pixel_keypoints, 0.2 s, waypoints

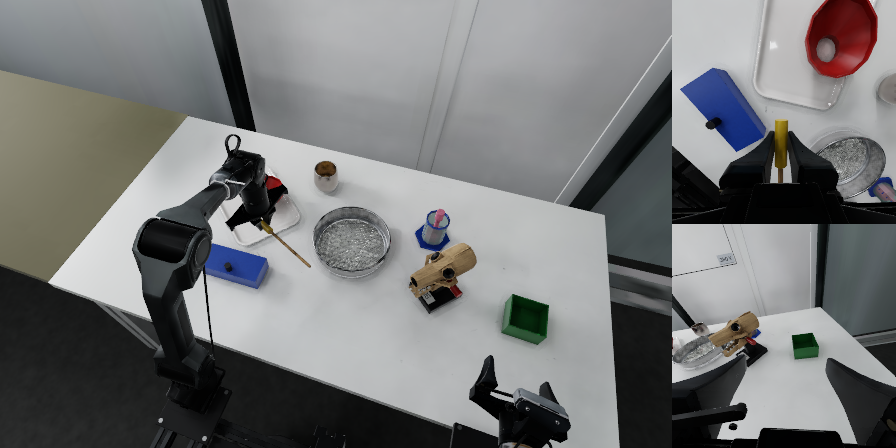R 329 278 720, 33 -59 74, 91 41 -7, 100. L -184 -3 989, 0 53 85, 74 -57 36, 16. Camera 928, -1 -58 -82

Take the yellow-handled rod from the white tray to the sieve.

L430472484439511482432519486
